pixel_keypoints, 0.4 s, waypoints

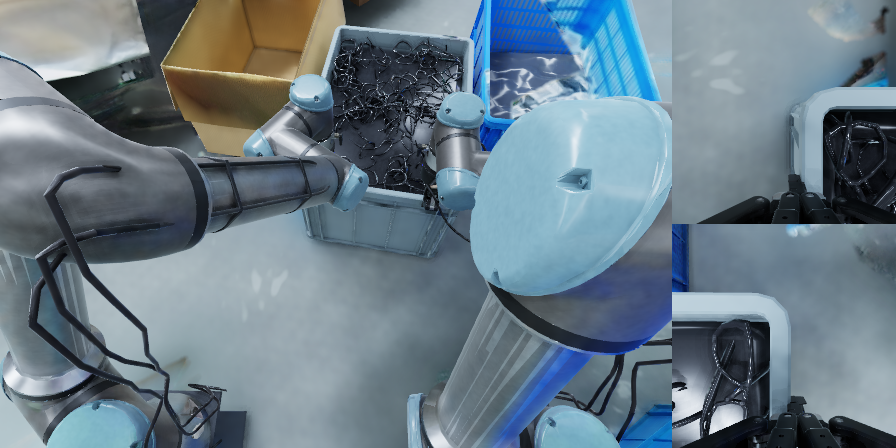R 222 -51 886, 2 46 89, -19 87 -45, 0. L -37 -92 918, 3 46 89, 19 -87 45, 0. Camera 1126, -3 -45 -89

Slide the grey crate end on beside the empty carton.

R602423502591460502591470502 L483399503487438503486448503
